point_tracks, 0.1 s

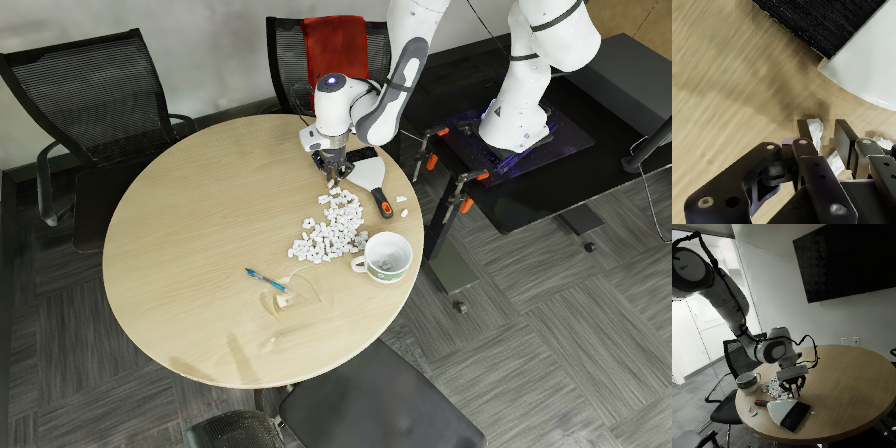R -8 -141 1141, 1 54 84, 88 39 -26, 24. Camera 897, 0 -55 -83
0: (332.9, 151.1, 1.041)
1: (327.2, 176.0, 1.147)
2: (339.8, 181.1, 1.135)

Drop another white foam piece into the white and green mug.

0: (331.5, 152.8, 1.046)
1: (325.6, 177.7, 1.152)
2: (338.3, 182.7, 1.141)
